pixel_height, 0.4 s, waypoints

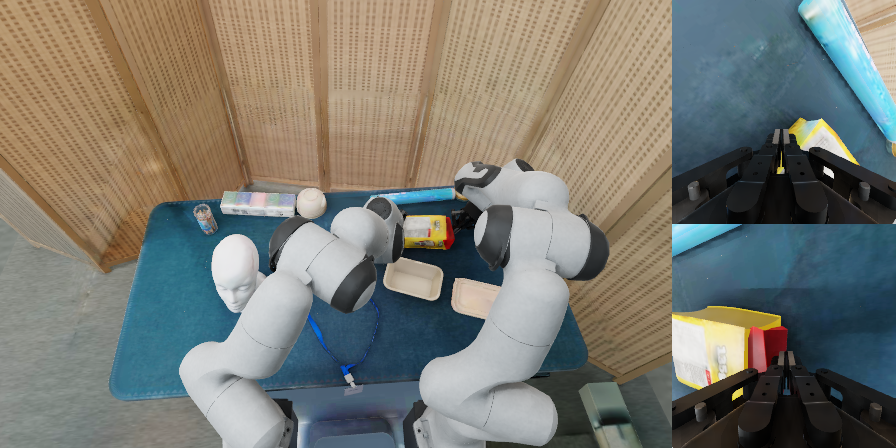R 387 1124 761, -35 93 3, 93 36 -7, 2. L 193 1147 774, 27 88 39, 60 -48 64, 1. Camera 1198, -1 82 57, 100 1 0

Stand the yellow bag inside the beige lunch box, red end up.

R448220121499500489498 L393231046500501499499
